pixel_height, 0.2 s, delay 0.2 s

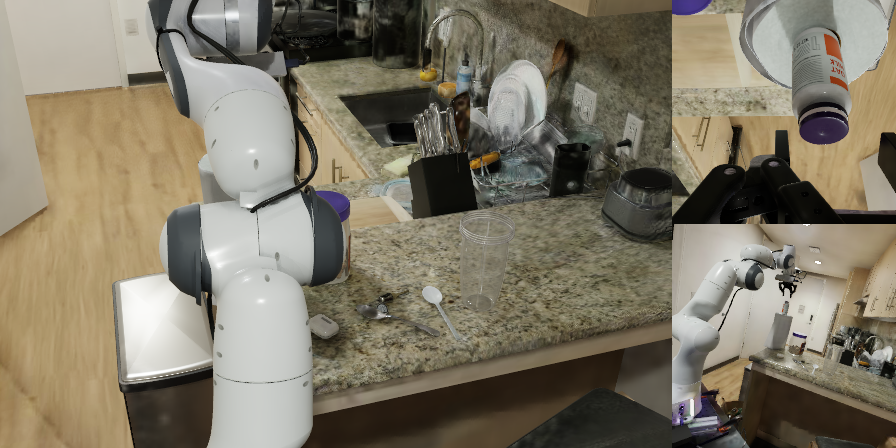R -193 489 1323, -12 87 48, -97 1 -25, 58. Camera 912, 0 50 87, 100 0 0

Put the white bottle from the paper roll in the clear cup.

R231106394501500501501
